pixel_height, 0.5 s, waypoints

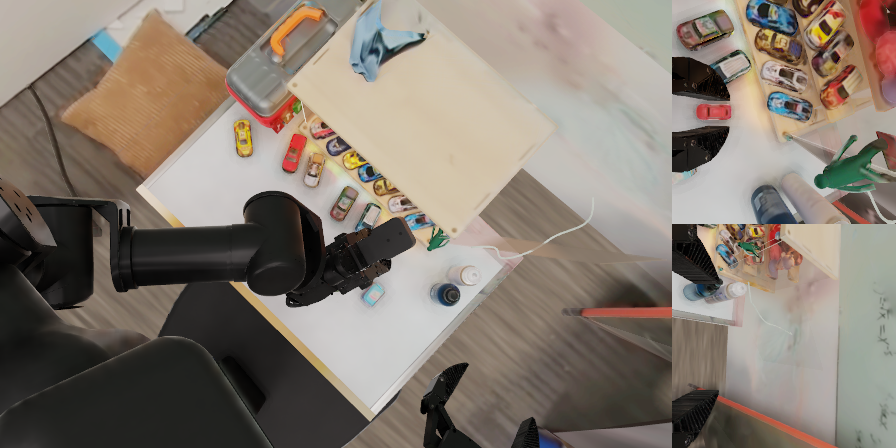R 215 840 -147, 53 58 62, 77 -2 -63, 105. L 64 1052 51, 39 90 20, 47 -1 -88, 28. Camera 1097, -1 100 9, 100 1 0

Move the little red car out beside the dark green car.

L376249021501501500499
